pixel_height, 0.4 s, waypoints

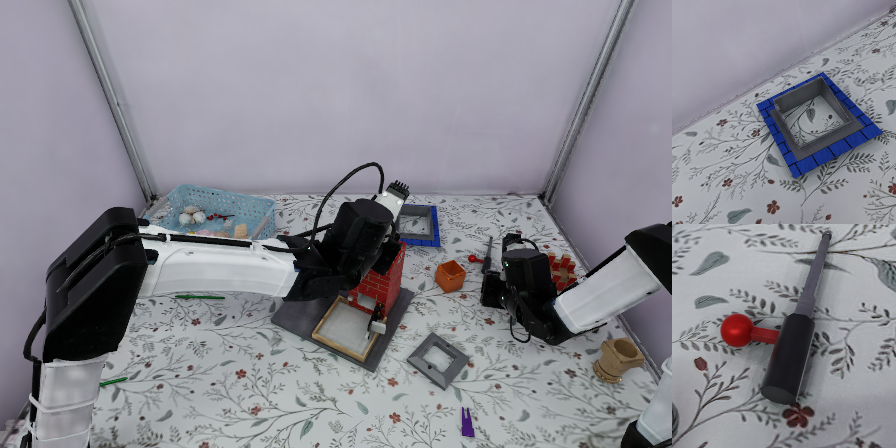R 338 637 570, 7 53 84, 99 6 -12, 39. L 80 467 548, 39 31 87, 83 28 -48, 35. Camera 678, 0 64 77, 100 1 0

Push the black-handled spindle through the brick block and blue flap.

R496277049504502502499 L381228210500499500488
